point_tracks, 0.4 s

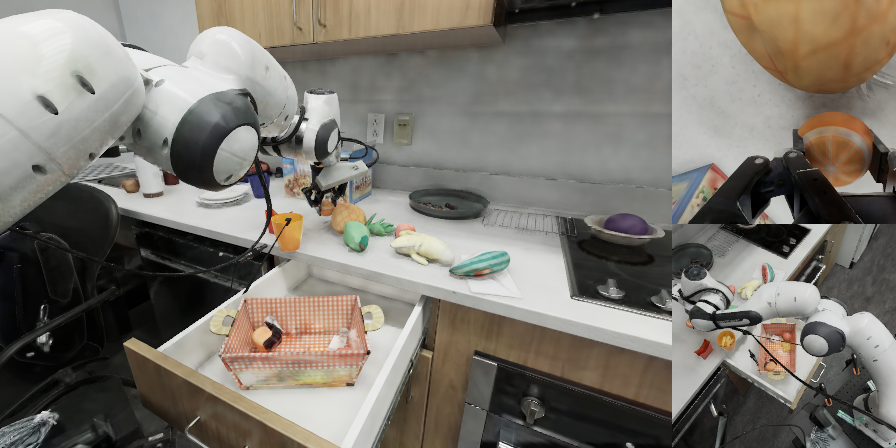R -28 -45 976, 2 74 67, -87 35 -36, 46. Camera 556, -1 -93 -36
0: (324.8, 174.7, 0.896)
1: (336.2, 205.2, 0.988)
2: (316.6, 212.6, 0.964)

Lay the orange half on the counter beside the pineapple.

0: (325.6, 177.5, 0.903)
1: (331.3, 209.4, 0.988)
2: (323.7, 212.2, 0.980)
